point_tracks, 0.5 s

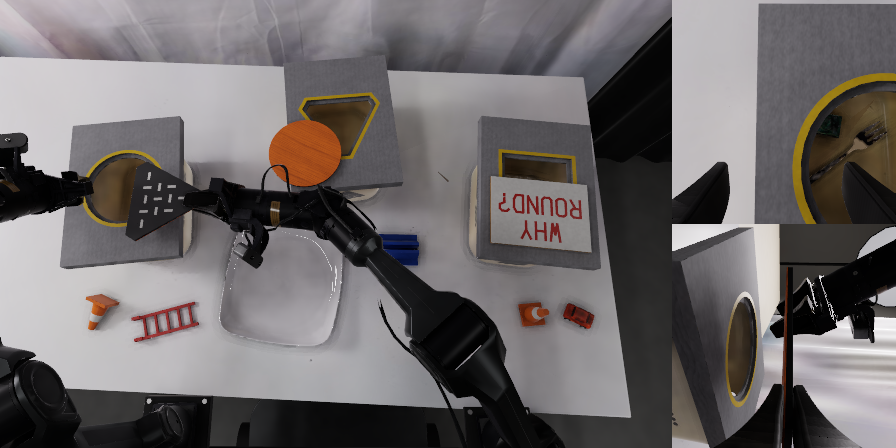R -229 -35 670, -99 -9 14, -10 -32 -94, 5. L -466 -65 708, -4 -23 97, 100 -9 2, 65. Camera 859, -1 -29 -96
0: (265.7, 208.5, 0.654)
1: (197.4, 205.0, 0.682)
2: (190.8, 199.3, 0.659)
10: (12.4, 197.4, 0.591)
11: (88.0, 183.5, 0.709)
12: (37.3, 187.9, 0.707)

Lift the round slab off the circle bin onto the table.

0: (296.5, 203.9, 0.631)
1: (233.2, 187.5, 0.677)
2: (228.4, 180.9, 0.659)
10: (12.5, 197.5, 0.591)
11: (88.0, 183.5, 0.709)
12: (37.2, 187.8, 0.707)
